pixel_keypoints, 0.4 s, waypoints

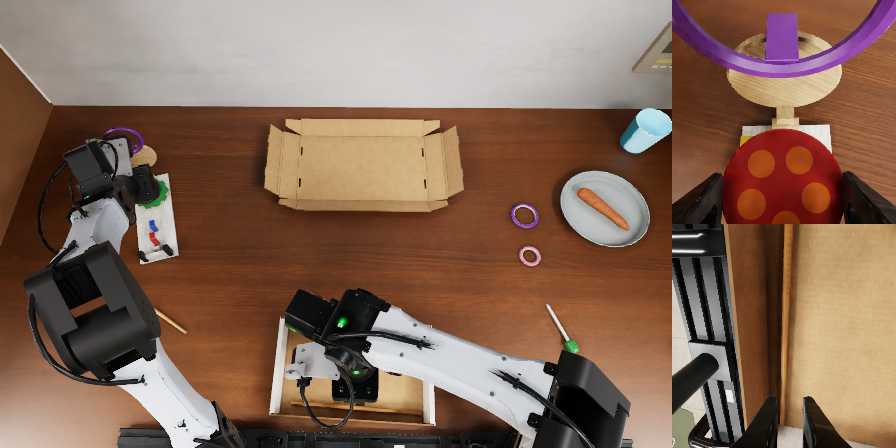R 29 263 711, 0 64 77, 6 -77 64, 14. L -417 -94 904, -18 -31 93, 97 -24 11, 57. Camera 868, -1 -42 -91

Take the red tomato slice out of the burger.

R520695500517753502518726498 L292463543325441540292452542
